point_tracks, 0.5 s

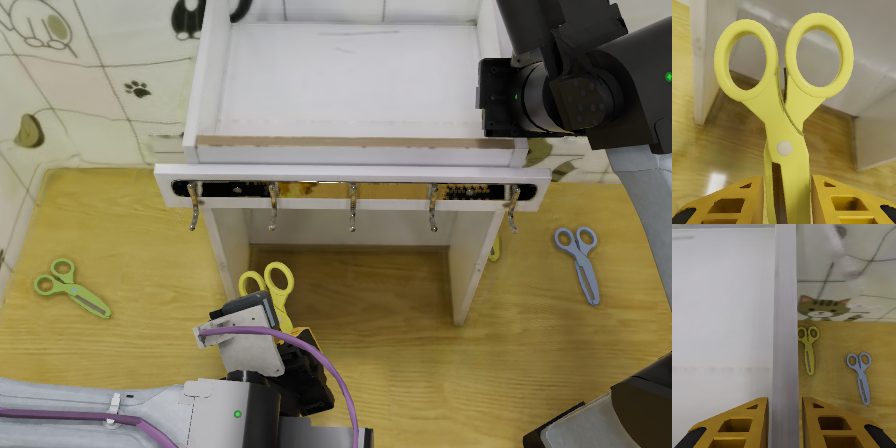R 172 -120 671, 0 -16 99, 100 1 1, 13. L -54 124 733, 8 -46 88, 92 -31 -25, 20. Camera 895, 0 -53 -85
0: (552.3, 96.3, 0.552)
1: (496.7, 99.4, 0.671)
2: (530.6, 99.8, 0.671)
10: (266.3, 422.7, 0.627)
11: (302.4, 336.2, 0.728)
12: (268.7, 346.3, 0.738)

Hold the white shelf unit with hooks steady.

0: (552.3, 96.3, 0.552)
1: (503.3, 99.5, 0.671)
2: (524.0, 99.8, 0.671)
10: (309.0, 431.0, 0.590)
11: (338.1, 325.3, 0.680)
12: (319.2, 328.2, 0.686)
